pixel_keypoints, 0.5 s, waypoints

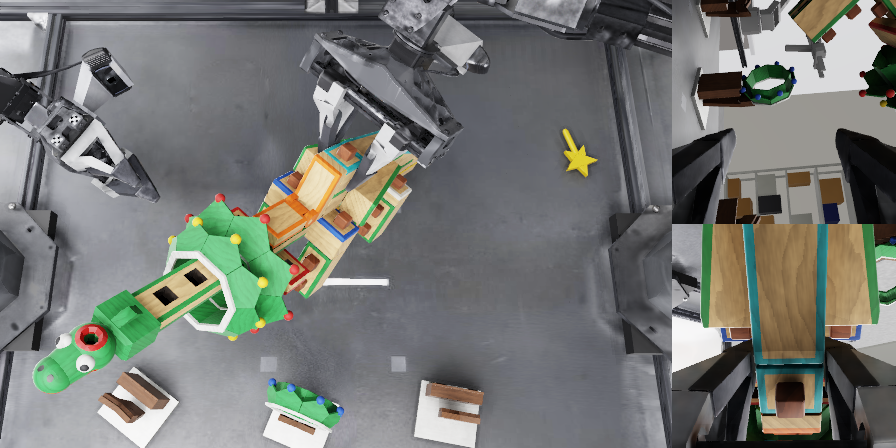R 5 -55 590, -45 69 57, 74 64 -20, 31. L -233 -46 723, 82 53 -22, -8 -27 -96, 56. Camera 806, 0 -29 -96

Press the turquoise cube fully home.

R571259485497407476513426486 L236368500294425497320459503
